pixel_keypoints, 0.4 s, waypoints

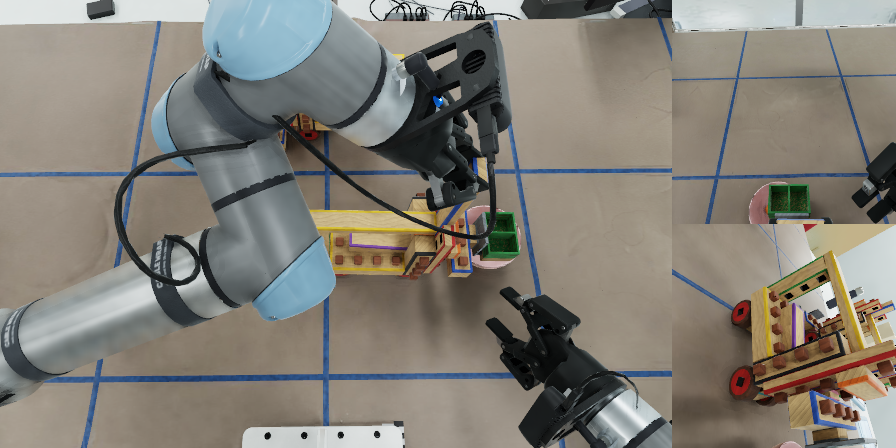R 243 125 644, -47 -56 68, 11 -80 -59, 64. L 157 -59 490, 68 25 69, -1 94 -33, 32. Camera 805, 0 -35 -94

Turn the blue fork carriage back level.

R782782365691726402719654455 L571359498630435511629411489
